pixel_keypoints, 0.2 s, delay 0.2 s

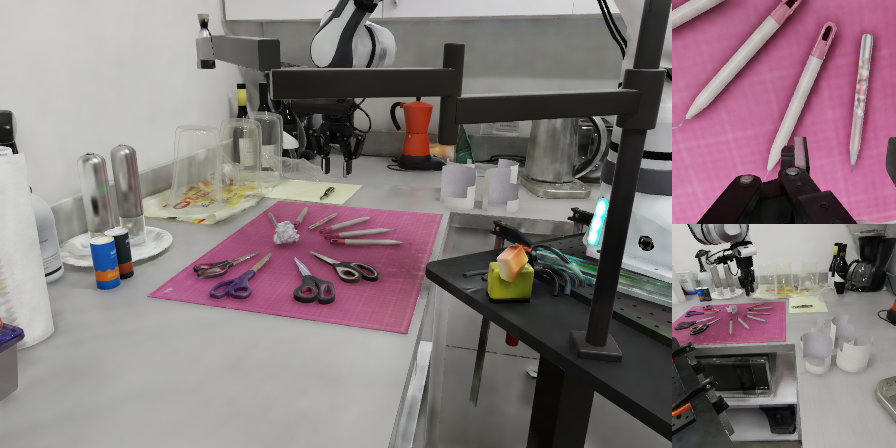R 1 -121 1193, -2 94 34, -88 -18 44, 48. Camera 413, 0 -95 -33

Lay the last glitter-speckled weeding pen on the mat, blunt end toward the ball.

R508327484529412474487404492
